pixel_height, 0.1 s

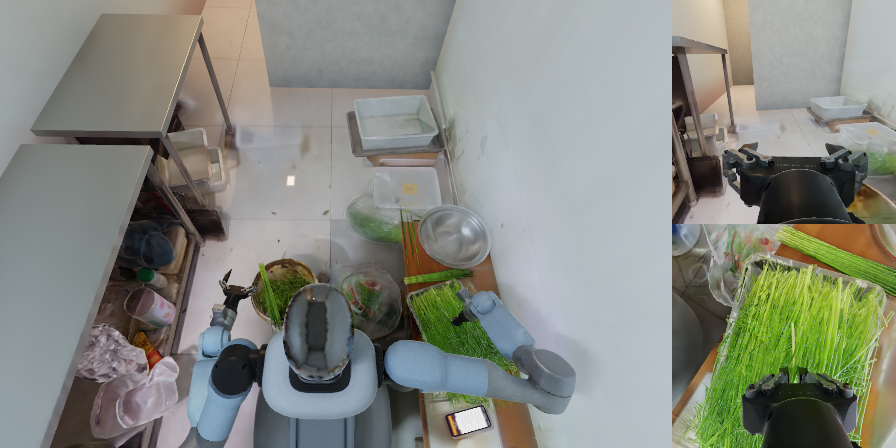R 519 1435 364, -5 100 5, 83 1 56, 14. L -333 1257 514, 15 27 95, 99 1 -16, 104. Camera 1841, 2 86 50, 100 -2 0

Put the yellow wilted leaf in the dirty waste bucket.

R454322406500500500489 L245271584500500500500
